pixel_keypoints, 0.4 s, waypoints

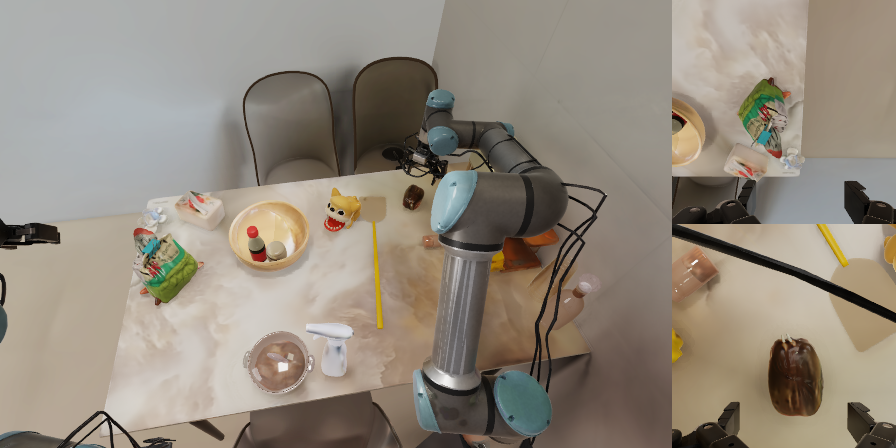R 293 -157 1273, -1 62 78, -84 -43 33, 88. L -574 32 702, -8 13 99, -99 13 -9, 73. Camera 1020, 0 -62 -78

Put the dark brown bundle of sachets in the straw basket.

R587395512595443510567425511 L149515500178530500225520500
